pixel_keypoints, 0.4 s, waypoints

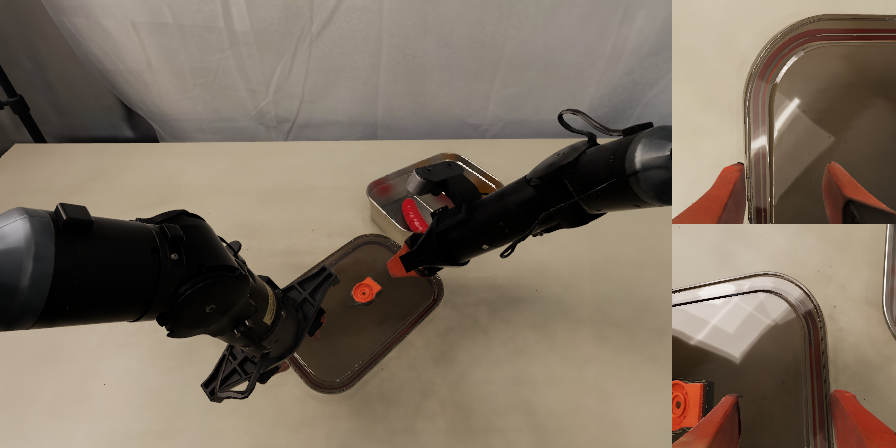R 99 48 513, -56 39 73, 72 -22 66, 47. L -48 139 434, 21 49 85, 70 -68 22, 39. Camera 476, -1 -71 -71

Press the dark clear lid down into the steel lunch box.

R667430484573508468596493473 L463477499518523495486576508
